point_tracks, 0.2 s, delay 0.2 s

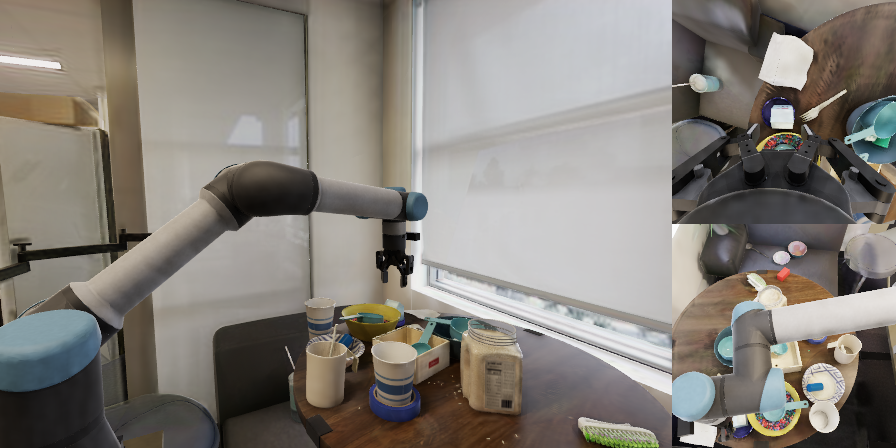R 188 186 1056, 1 100 8, 66 5 -75, 66. Camera 409, -1 -100 -8
0: (394.1, 244.6, 1.046)
1: (383.8, 278.9, 1.088)
2: (404.8, 283.8, 1.024)

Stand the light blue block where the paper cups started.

0: (394.2, 248.8, 1.046)
1: (383.8, 283.0, 1.088)
2: (404.8, 288.2, 1.023)
